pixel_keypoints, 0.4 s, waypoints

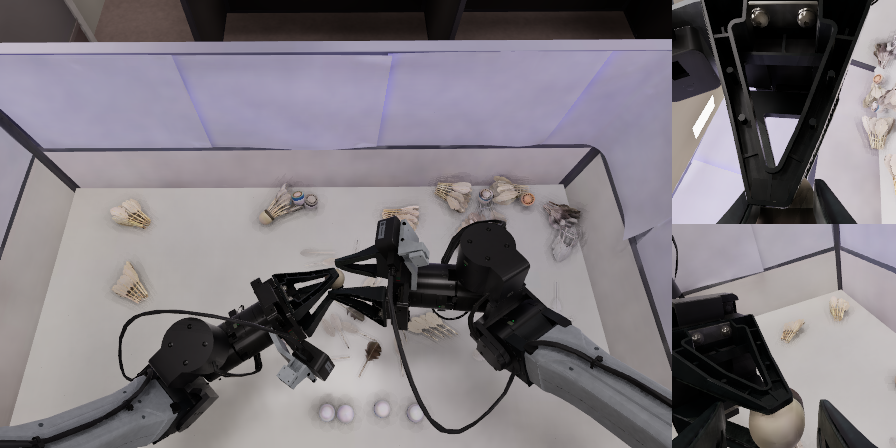R 8 73 565, -98 -5 20, 16 -77 62, 46. L -8 78 571, 85 -50 14, 23 60 76, 25. Camera 763, 0 -43 -90

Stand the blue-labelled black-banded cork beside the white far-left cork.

R596593510501613513508555508 L415660501498598496491577504
